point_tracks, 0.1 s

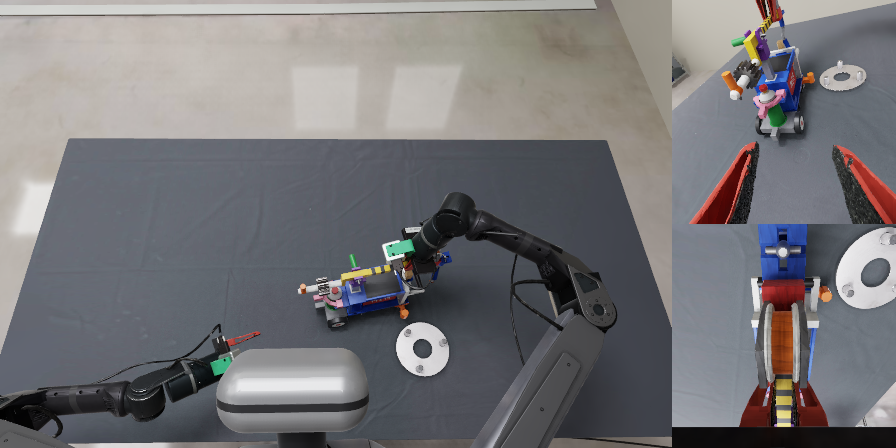R 167 93 1058, -29 47 83, 22 88 -42, 14. L -167 265 974, 82 -25 52, 36 92 -13, 49. Camera 1208, 2 -45 -89
0: (431.7, 241.3, 0.958)
1: (405.6, 257.5, 1.065)
2: (409.9, 270.9, 1.050)
10: (203.7, 371.3, 0.912)
11: (263.5, 363.2, 0.969)
12: (252.5, 332.4, 0.978)

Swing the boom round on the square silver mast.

0: (432.6, 244.8, 0.954)
1: (407.2, 262.7, 1.059)
2: (409.3, 270.7, 1.050)
10: (203.7, 371.3, 0.912)
11: (263.6, 363.4, 0.969)
12: (252.4, 332.2, 0.978)
